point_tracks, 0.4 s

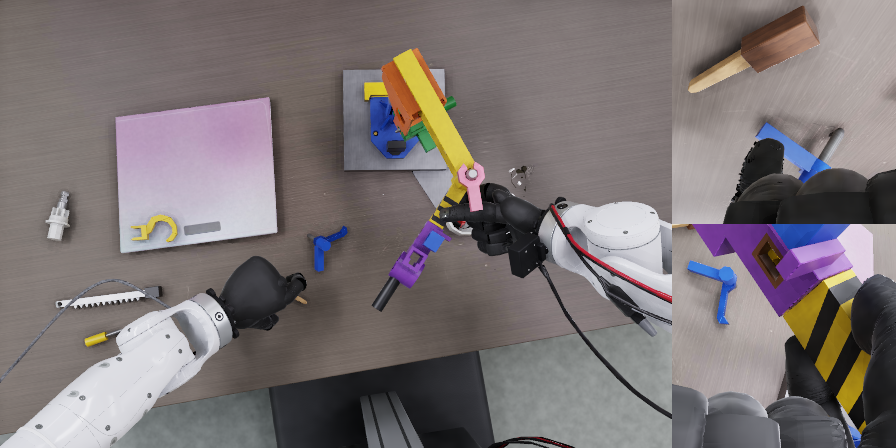R 146 -12 947, -94 -33 3, -1 -5 -100, 24, tips 11 -124 195, 14 -160 189, -3 -123 118, 10 -123 107, 23 -120 99. L -93 114 1102, 29 31 90, 46 -88 16, 47, tips -33 111 200, -28 169 199, -27 122 116, -12 121 111, 6 120 104. Camera 1167, 0 -8 -100
0: (528.2, 244.6, 0.944)
1: (441.8, 216.1, 0.969)
2: (446.4, 214.2, 0.926)
3: (0.011, -0.124, 0.195)
4: (0.014, -0.160, 0.189)
5: (-0.003, -0.123, 0.118)
6: (0.010, -0.123, 0.107)
7: (0.023, -0.120, 0.099)
10: (245.9, 277.8, 0.994)
11: (286.7, 277.5, 1.108)
12: (266.7, 315.4, 1.097)
13: (-0.033, 0.111, 0.200)
14: (-0.028, 0.169, 0.199)
15: (-0.027, 0.122, 0.116)
16: (-0.012, 0.121, 0.111)
17: (0.006, 0.120, 0.104)

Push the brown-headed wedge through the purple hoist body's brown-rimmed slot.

0: (528.2, 244.6, 0.944)
1: (442.9, 215.7, 0.957)
2: (445.0, 214.8, 0.937)
3: (0.010, -0.124, 0.195)
4: (0.014, -0.160, 0.190)
7: (0.024, -0.120, 0.099)
10: (245.1, 288.4, 0.996)
11: (283.8, 279.0, 1.112)
12: (261.3, 317.0, 1.108)
14: (-0.027, 0.169, 0.199)
